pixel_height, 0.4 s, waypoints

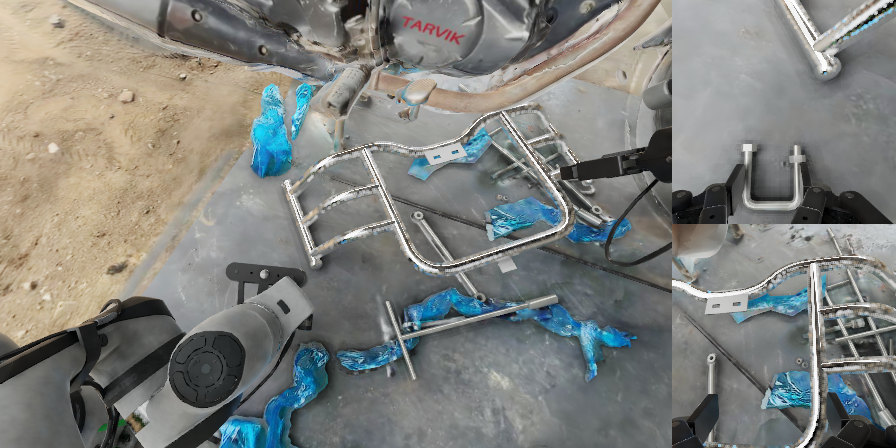R 408 477 357, -32 84 44, 93 18 33, 89. L -104 680 174, 5 92 40, 99 -1 -11, 50. Camera 697, 0 88 47, 100 0 0

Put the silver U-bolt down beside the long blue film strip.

R581170220500500500501 L283306012505497501533
